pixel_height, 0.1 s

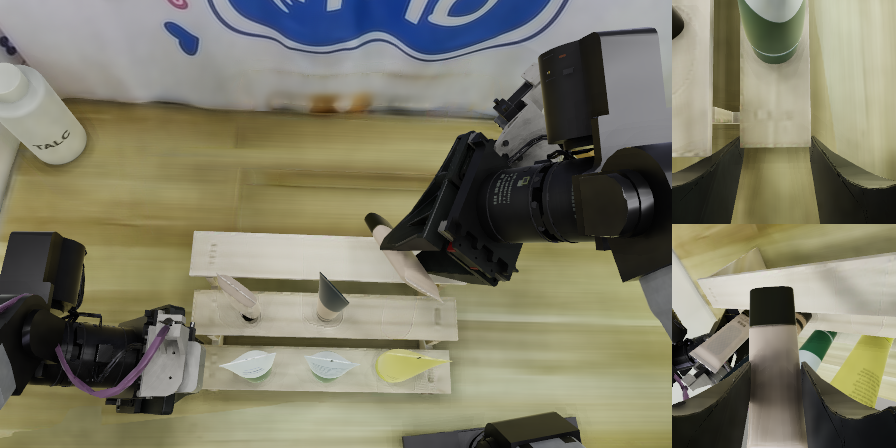R 96 450 131, -50 84 22, 76 55 -35, 35. L -120 617 36, 79 61 -3, -3 -2 -100, 48. Camera 658, 6 95 32, 100 -7 0

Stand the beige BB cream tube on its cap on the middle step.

R420244220488513497489 L193366041500500500488
